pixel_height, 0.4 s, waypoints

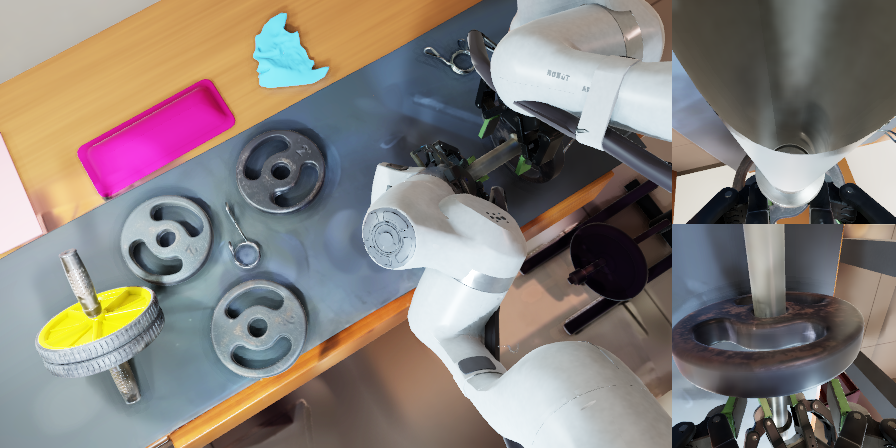R 251 895 351, -1 95 -32, 53 -27 -81, 75. L 211 940 332, 45 75 48, -54 -20 81, 28. Camera 1005, 0 97 26, 100 0 0

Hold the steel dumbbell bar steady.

R492161075501500502501 L472172065499500500472
